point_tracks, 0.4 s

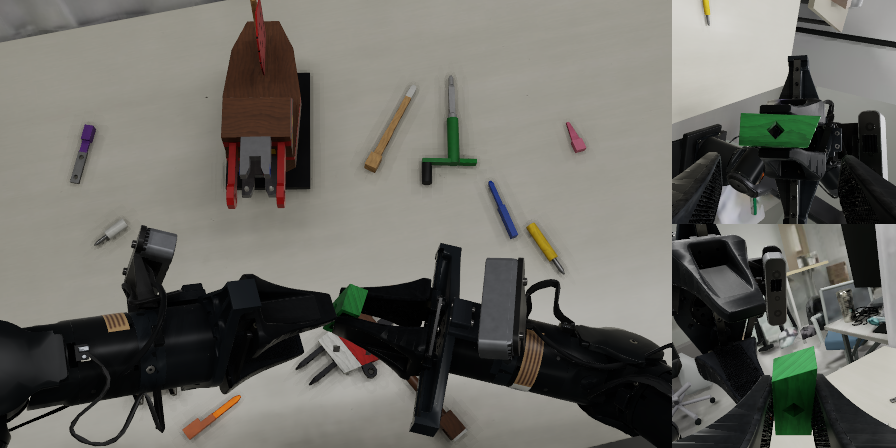R 14 72 602, -97 -23 2, 20 -79 58, 19. L -28 79 578, 88 -7 46, 37 -49 -79, 63. Camera 904, 0 -33 -94
0: (498.4, 347.4, 0.600)
1: (348.7, 334.3, 0.591)
2: (357.7, 292.3, 0.613)
10: (145.0, 349.6, 0.523)
11: (318.7, 304.4, 0.545)
12: (283.4, 345.4, 0.610)

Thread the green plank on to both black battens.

0: (498.4, 347.4, 0.600)
1: (350.4, 326.7, 0.595)
2: (356.2, 299.4, 0.609)
10: (168.6, 345.1, 0.532)
11: (338.5, 301.2, 0.554)
12: (301.7, 340.8, 0.619)
